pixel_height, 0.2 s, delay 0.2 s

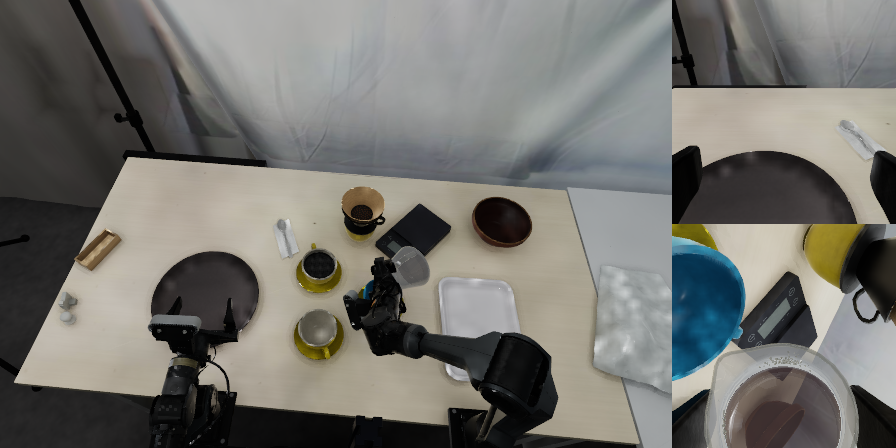R 143 875 432, 24 59 77, -28 -72 63, 75. L -270 828 345, -1 14 99, 100 6 1, 100. Camera 1023, 1 83 56, 100 -2 0

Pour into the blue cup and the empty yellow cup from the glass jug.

R393277156507498491489 L204305195
